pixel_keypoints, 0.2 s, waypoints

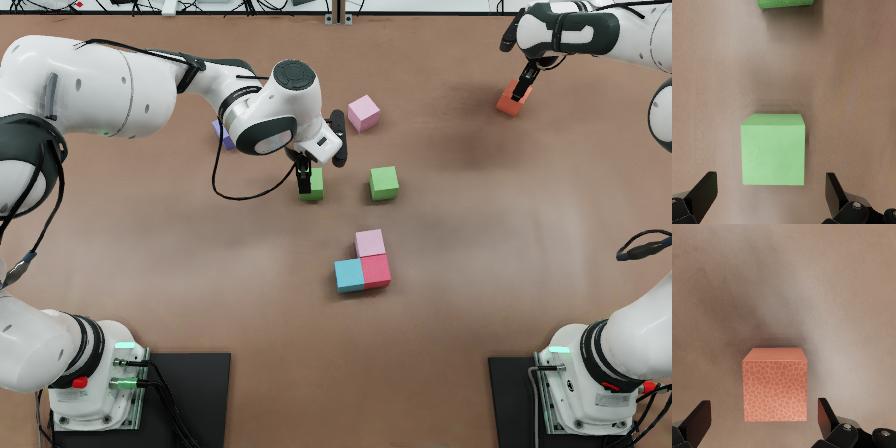R 485 -354 1145, 0 39 92, 54 -78 32, 89. L -74 -119 1050, -1 37 93, 6 93 -37, 89. Camera 1022, 0 -36 -93

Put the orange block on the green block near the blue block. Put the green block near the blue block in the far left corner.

R700255523673324524688284520 L471396530475465526474402528
